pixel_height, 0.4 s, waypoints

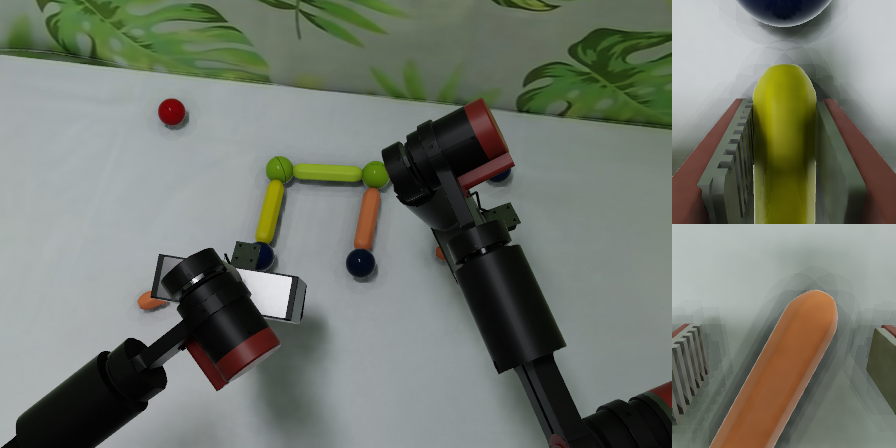R 176 908 415, 40 90 15, 35 0 -94, 61. L -99 915 360, 6 95 30, 98 0 -18, 21. Camera 932, 0 90 45, 100 0 0

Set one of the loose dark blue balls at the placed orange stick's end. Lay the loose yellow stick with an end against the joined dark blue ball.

R486253022500500500500 L251294017500500501479
